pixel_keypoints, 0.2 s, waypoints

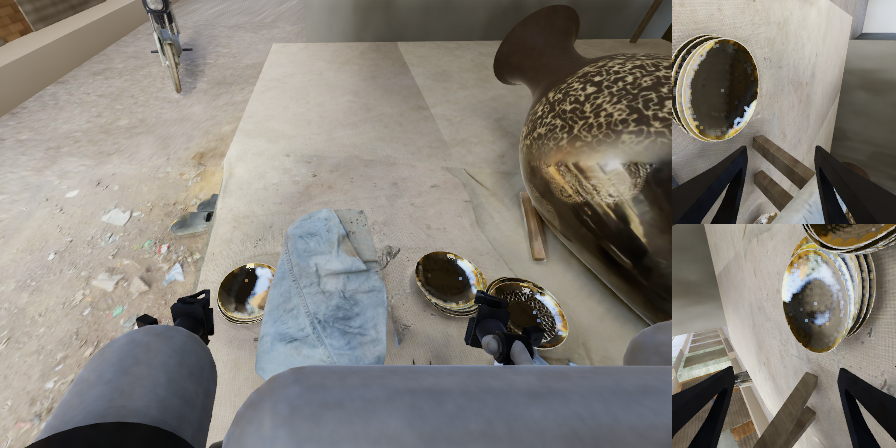R 350 206 746, 14 -29 95, -9 95 30, 78. L -309 186 720, 0 -34 94, 0 -94 -34, 49. Base. Camera 901, 0 -69 -72

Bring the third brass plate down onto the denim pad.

R657671500645596499636651502 L348668500370595498374636502 B501510490
